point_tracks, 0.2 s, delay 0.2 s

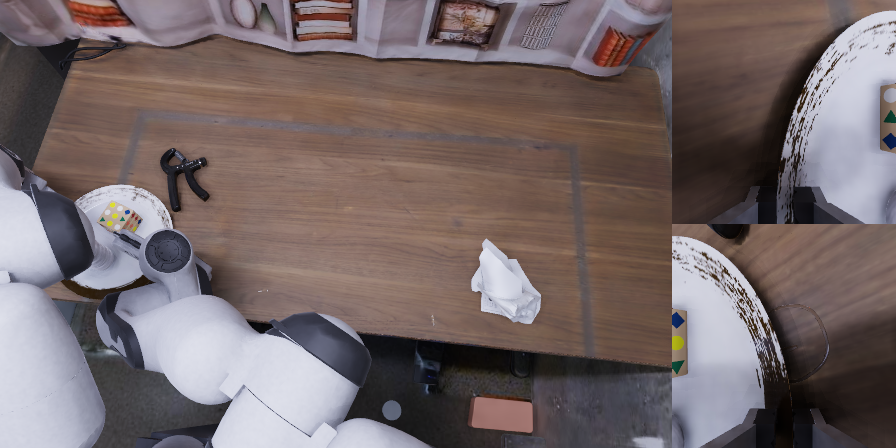R -369 86 1035, -37 15 92, 82 52 24, 9. L -598 -17 1070, 36 49 79, 83 22 -51, 9. Camera 1020, 0 -35 -94
0: (163.9, 259.9, 0.925)
1: (155.2, 261.1, 1.032)
2: (167.7, 268.0, 1.039)
10: (13.6, 186.2, 0.975)
11: (65.7, 217.8, 1.063)
12: (58.7, 215.0, 1.078)

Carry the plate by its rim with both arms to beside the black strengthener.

0: (164.4, 259.1, 0.919)
1: (152.7, 259.1, 1.024)
2: (170.8, 268.9, 1.034)
10: (10.7, 184.1, 0.970)
11: (65.1, 216.7, 1.054)
12: (54.6, 212.6, 1.076)
